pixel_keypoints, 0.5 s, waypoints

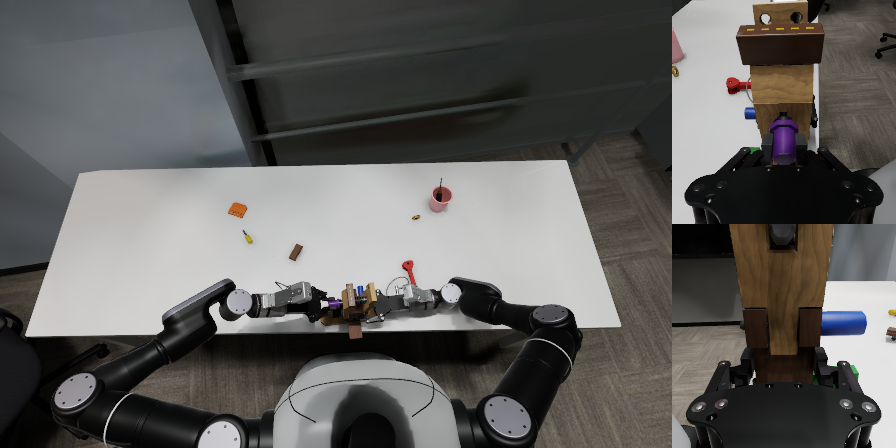R 73 242 1085, -99 11 -3, -11 -89 44, 48. L -14 213 998, 87 8 48, 13 91 -39, 17. Camera 1159, -2 -43 -90

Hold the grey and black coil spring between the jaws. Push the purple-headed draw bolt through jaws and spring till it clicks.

R566617500526631509525618491 L453620499497634496494606502
